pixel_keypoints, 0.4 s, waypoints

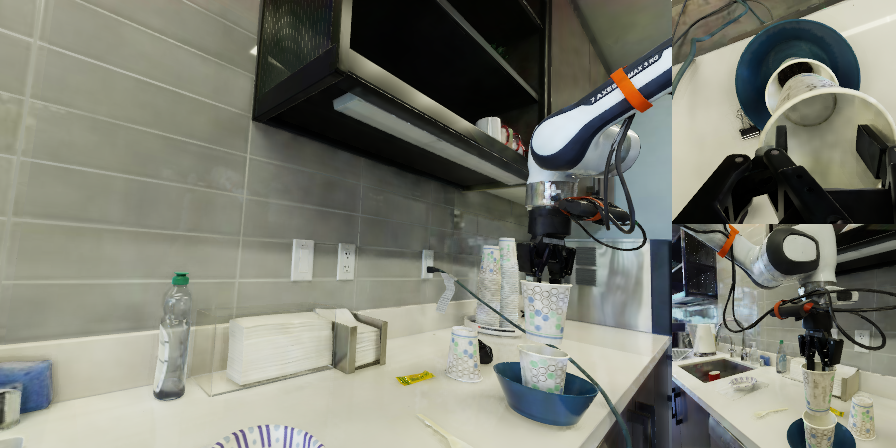R 421 136 657, -8 100 -5, -93 -10 -36, 51. Camera 289, 7 -99 8

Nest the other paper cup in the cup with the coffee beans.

R707513510718602510692601507
